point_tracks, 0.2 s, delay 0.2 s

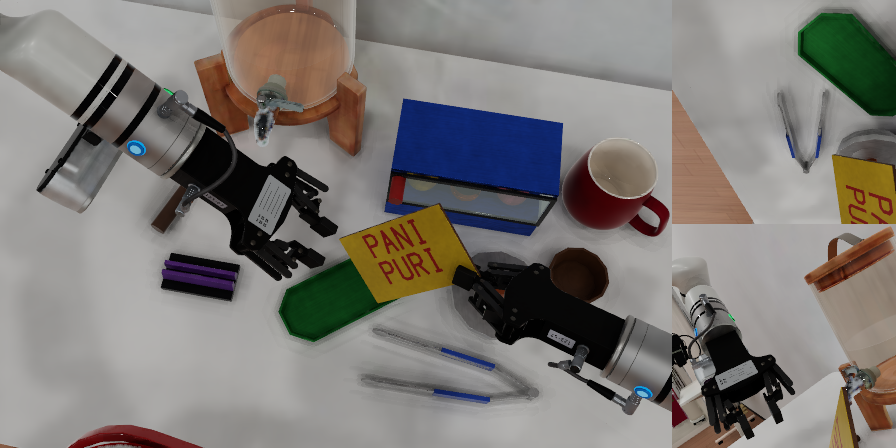R 118 46 607, -85 -41 34, 51 -48 71, 3. L -20 13 584, 73 53 42, 33 -82 46, 26. Camera 754, 0 -39 -92
0: (597.2, 336.8, 0.567)
1: (462.1, 282.2, 0.599)
2: (471.8, 268.4, 0.615)
10: (199.7, 160.4, 0.534)
11: (322.0, 217.6, 0.595)
12: (303.3, 262.1, 0.574)

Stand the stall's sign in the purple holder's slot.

0: (584.1, 335.3, 0.560)
1: (443.6, 293.6, 0.589)
2: (451.1, 277.2, 0.601)
10: (199.6, 160.6, 0.534)
11: (321.8, 218.1, 0.595)
12: (303.4, 261.9, 0.574)
